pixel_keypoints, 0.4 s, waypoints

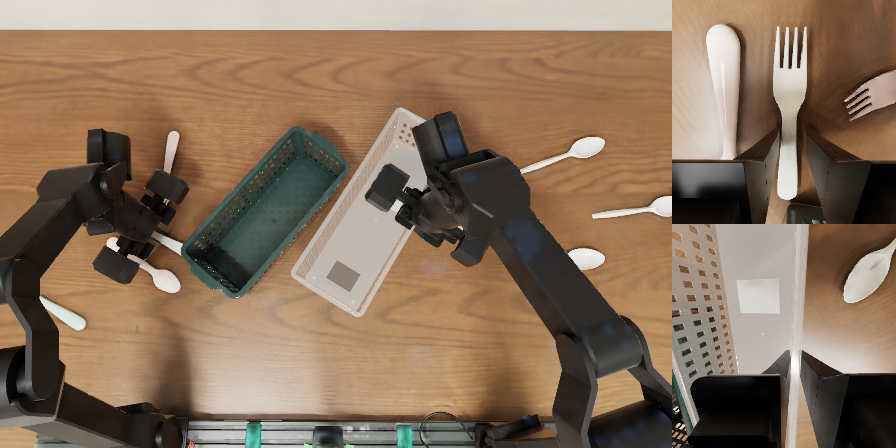R 122 0 686, -15 15 98, 84 55 5, 5. L -311 22 763, 1 27 96, 45 -86 24, 23. Camera 753, 0 -27 -96

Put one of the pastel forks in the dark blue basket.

R574537476544542480555552480 L293490499329512495322526502
